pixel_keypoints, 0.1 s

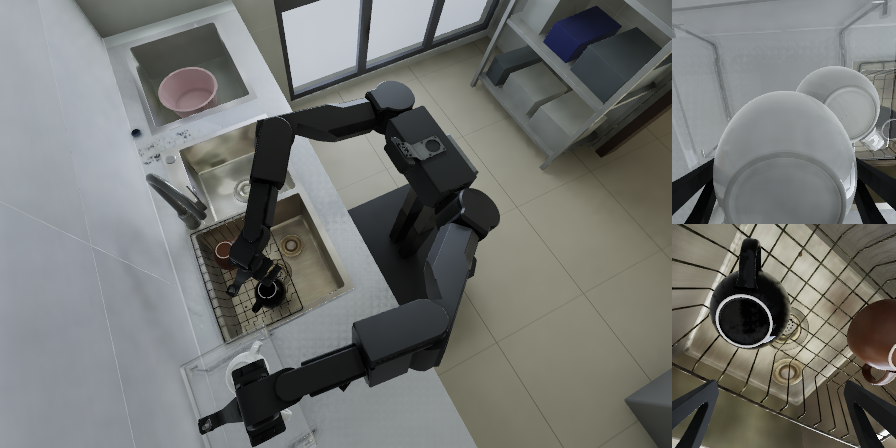R -236 139 1007, -2 37 93, -87 -47 16, 98. L -165 374 703, -19 45 87, -40 -85 35, 94. Base. Camera 1221, 0 -39 -92

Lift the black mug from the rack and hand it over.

R416562493442593492408561495 L426791499420761488433812510 B500500499
